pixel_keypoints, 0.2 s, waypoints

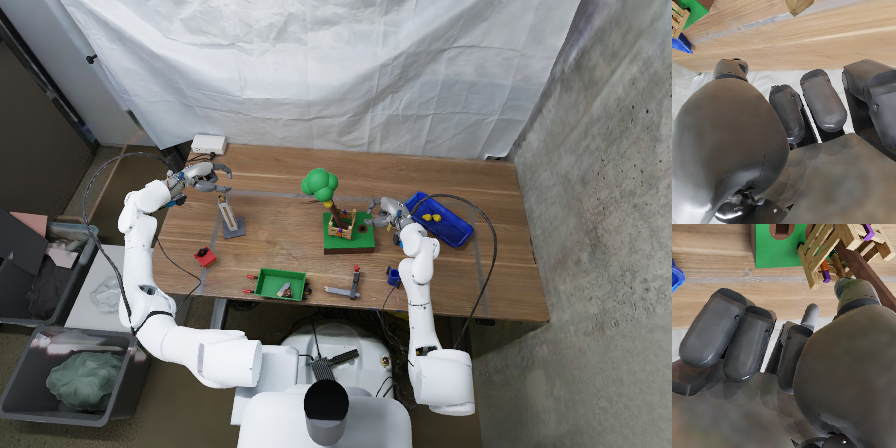R 110 -25 1285, -58 28 76, -32 79 -53, 27, tips -29 -148 234, -26 -182 235, -7 -141 131, 15 -145 126, 32 -145 125. L -365 -140 1275, 62 35 71, -11 -85 51, 34, tips -49 139 238, -48 181 238, -17 134 146, 1 139 144, 16 149 121. Camera 1299, 2 -51 -86

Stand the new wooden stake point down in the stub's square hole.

R556472500535479502530499498t500499500i500501500m500500500 L353428504383440508383462504t500500500i500500500
